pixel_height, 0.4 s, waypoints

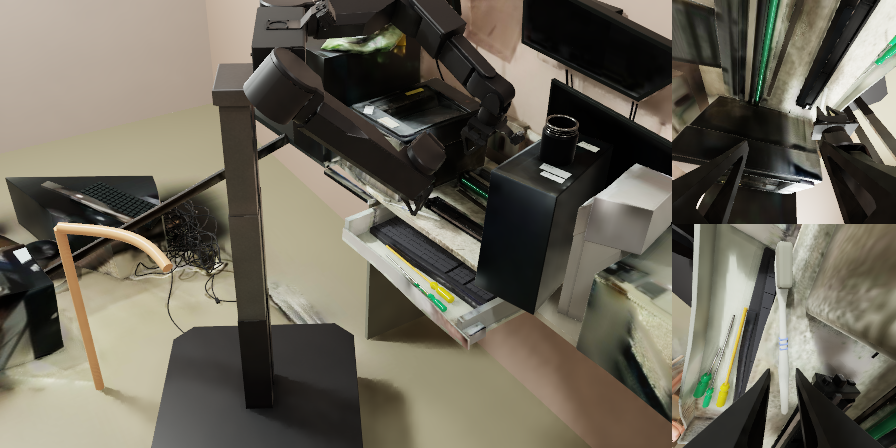R 224 1140 1740, 4 100 8, 55 -9 83, 28. L 375 942 1757, -19 94 27, -62 10 -78, 84. Base. Camera 1154, 0 56 83, 100 0 0

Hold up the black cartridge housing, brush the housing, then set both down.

R416210011500500500498 L477144211500500500499 B500500500
